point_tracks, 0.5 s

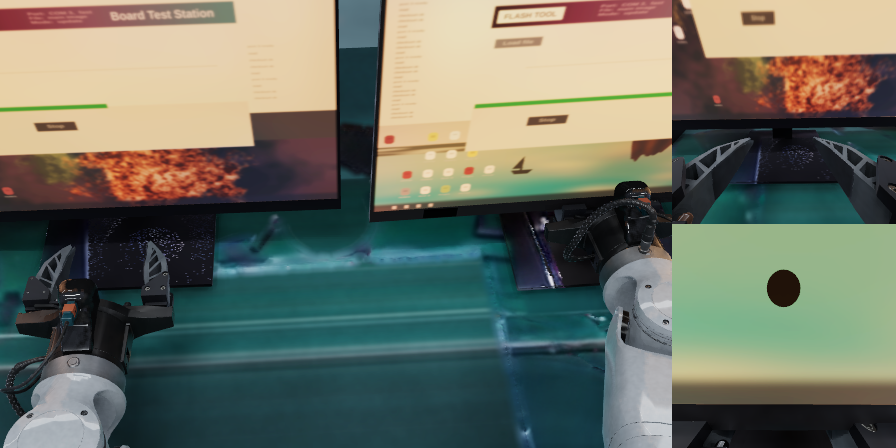R 299 -47 978, -6 -64 77, 100 -5 4, 50. L -239 32 872, -5 -69 72, 100 -3 4, 78. Camera 803, 0 -60 -80
0: (621.5, 251.7, 0.886)
1: (558.9, 186.1, 0.976)
2: (617.2, 183.1, 0.979)
10: (91.1, 344.6, 0.785)
11: (156.5, 253.0, 0.873)
12: (63.1, 256.3, 0.870)

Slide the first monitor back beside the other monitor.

0: (621.4, 242.2, 0.881)
1: (561.0, 175.2, 0.970)
2: (614.1, 172.2, 0.972)
10: (90.3, 359.3, 0.780)
11: (156.7, 268.3, 0.872)
12: (62.6, 272.8, 0.869)
